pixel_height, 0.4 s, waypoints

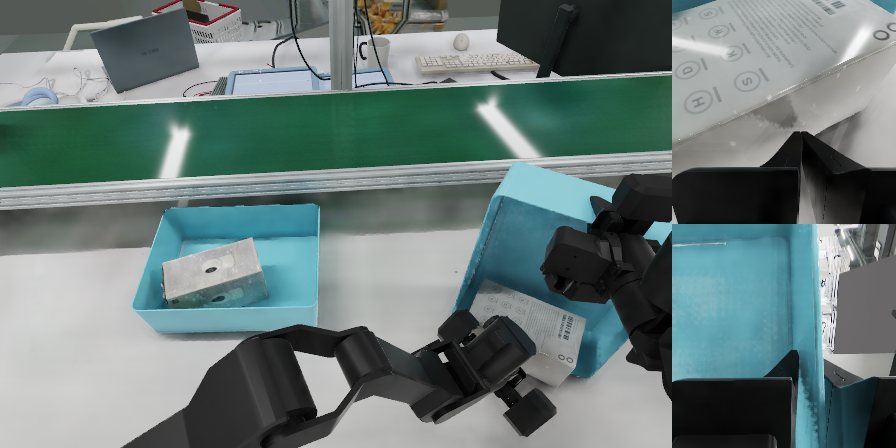R 323 408 381, 10 10 99, 7 -99 9, 1. L 257 670 287, 65 63 43, 52 4 -85, 0. Camera 715, -2 75 66, 100 3 0

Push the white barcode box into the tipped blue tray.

R596210300496500500499 L514354049502501498500
